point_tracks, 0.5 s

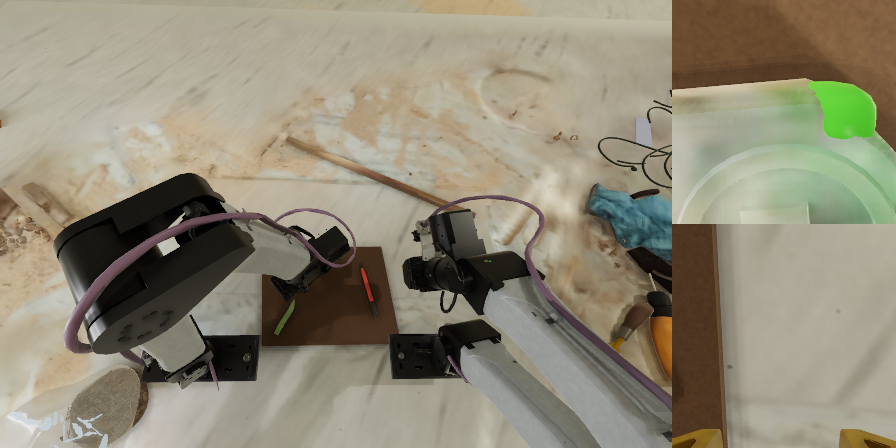R 186 106 590, -7 15 99, 99 -7 8, 33. L -94 129 667, -18 26 95, 74 -60 30, 65. Camera 708, 3 -44 -90
0: (445.8, 273.6, 0.472)
1: (408.3, 273.0, 0.588)
2: (431.7, 270.9, 0.592)
10: (300.7, 271.6, 0.553)
11: (311.3, 264.6, 0.680)
12: (284.7, 287.3, 0.655)

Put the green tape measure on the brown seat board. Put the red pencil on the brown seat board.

0: (475.8, 270.9, 0.448)
1: (429.8, 275.2, 0.562)
2: (453.0, 269.5, 0.569)
10: (297.9, 275.1, 0.563)
11: (311.5, 264.0, 0.695)
12: (276.0, 293.8, 0.658)
